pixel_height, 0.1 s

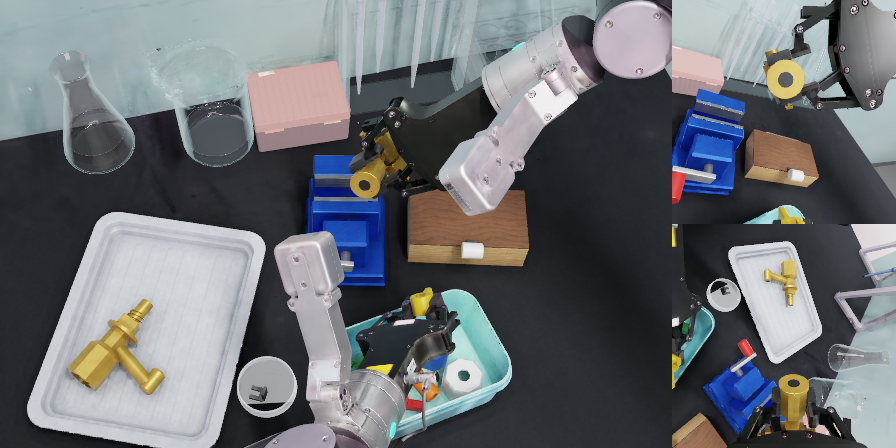R 35 631 450, -73 68 -6, -62 -63 47, 23. L 82 736 364, 38 45 81, 86 -49 -13, 21. Camera 852, 0 85 53, 100 0 0

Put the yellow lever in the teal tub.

R375172221500500500487 L416321108493510512485
